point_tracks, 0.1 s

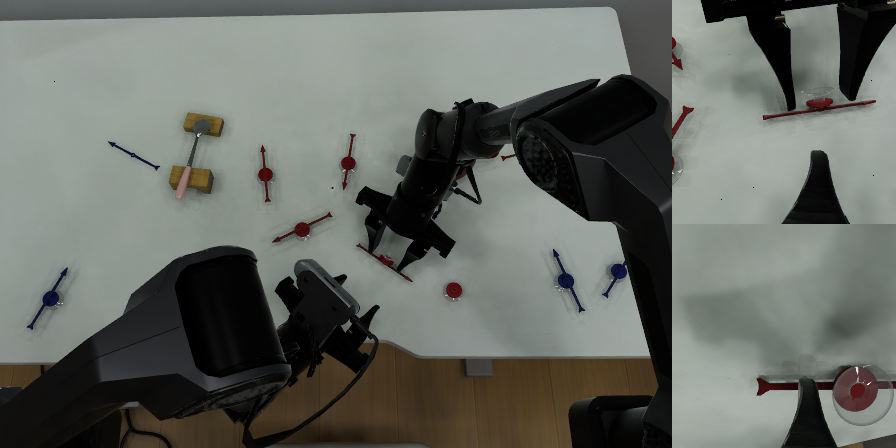R 77 42 874, -24 65 72, 82 53 -21, 43. L 24 98 801, 59 -35 73, 71 66 -25, 52. Camera 855, -1 -35 -94
0: (417.5, 196.0, 0.788)
1: (371.2, 241.7, 0.880)
2: (408.0, 265.2, 0.868)
10: (296.6, 343.2, 0.713)
11: (374.0, 317.3, 0.792)
12: (335.2, 279.5, 0.810)

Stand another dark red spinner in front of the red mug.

0: (419.3, 194.5, 0.777)
1: (372.0, 241.7, 0.869)
2: (410.2, 265.5, 0.856)
10: (296.6, 343.2, 0.713)
11: (374.2, 317.4, 0.792)
12: (335.0, 279.3, 0.810)
